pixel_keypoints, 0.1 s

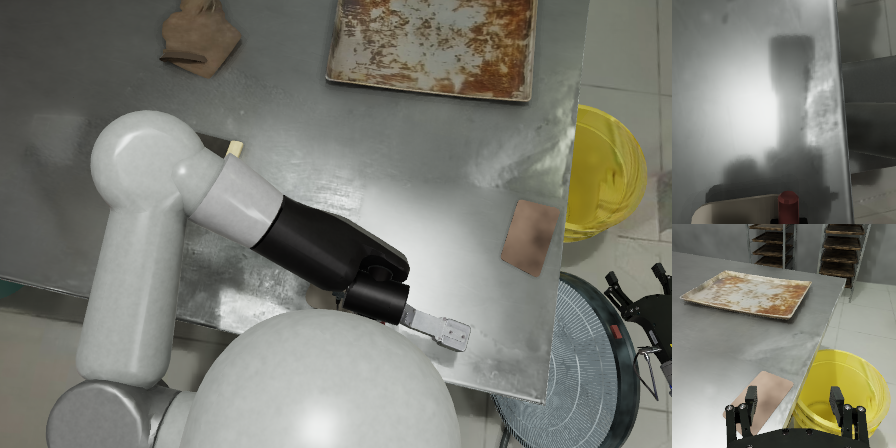R 477 84 811, -16 -84 52, 98 -17 4, 69. L 56 176 947, 1 31 95, -31 91 -29, 19. Camera 1009, 0 -27 -96

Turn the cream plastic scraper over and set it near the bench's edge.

L538630522532648524534632518
